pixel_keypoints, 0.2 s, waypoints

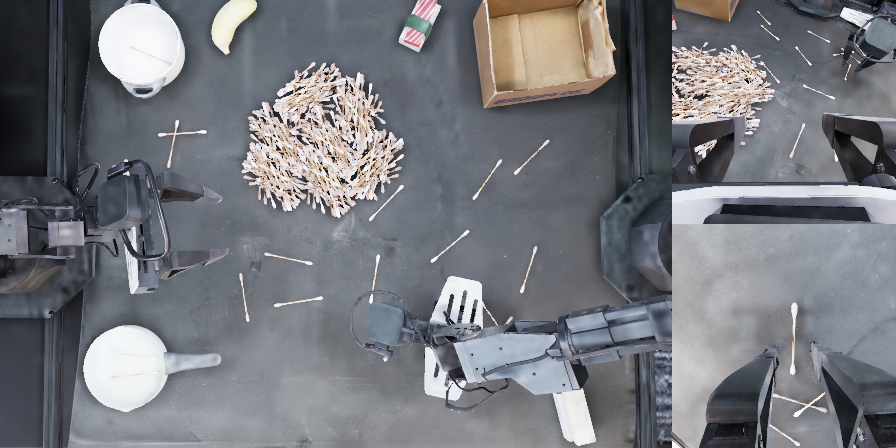R 157 150 827, 2 4 100, 22 -97 4, 23. L -149 1 715, 89 -4 45, 17 95 -27, 64. Camera 858, -1 -5 -100

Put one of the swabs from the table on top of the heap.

R623675505605674504611635504 L278507500
